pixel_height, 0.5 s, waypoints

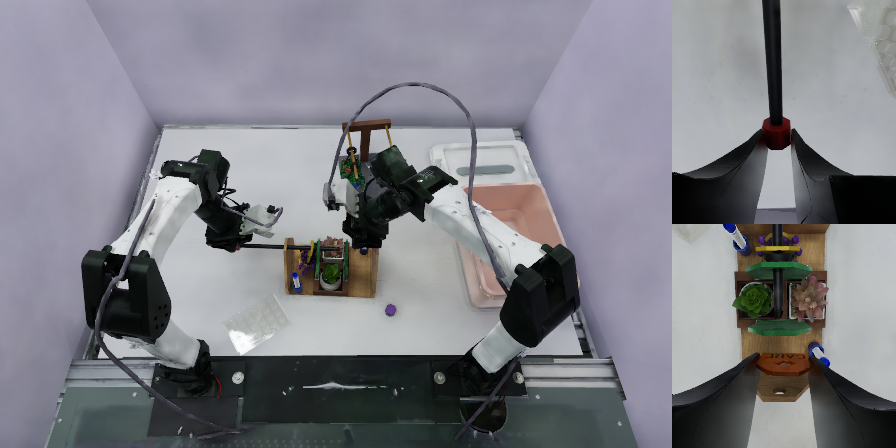R 44 774 440, -64 76 5, 6 -1 100, 41. L -232 824 445, 35 94 -2, -4 -1 -100, 22. Camera 948, 0 86 52, 100 0 0

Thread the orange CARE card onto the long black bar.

R356238176499497502459 L234244125500500500478
